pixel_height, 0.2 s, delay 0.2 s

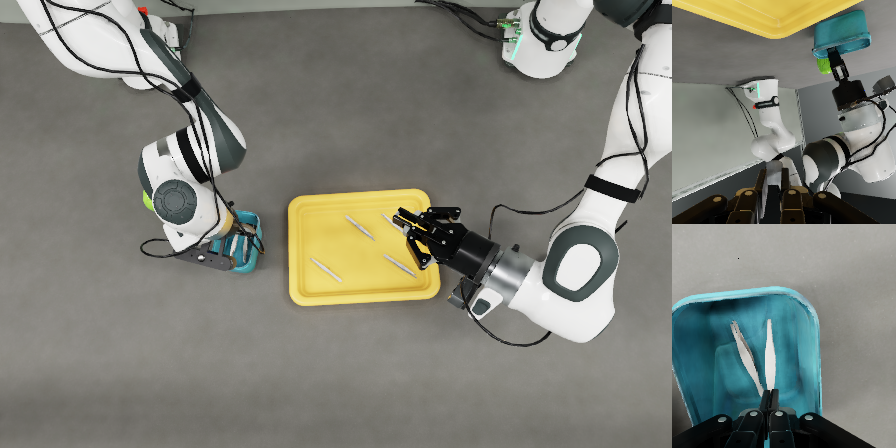R -270 1011 359, 3 98 21, -97 -3 25, 4. L 85 791 299, -82 13 56, -58 -12 -81, 16. Camera 1053, -4 94 34, 100 4 0

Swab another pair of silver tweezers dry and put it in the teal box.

R238231042498501498496 L402219256507504487484
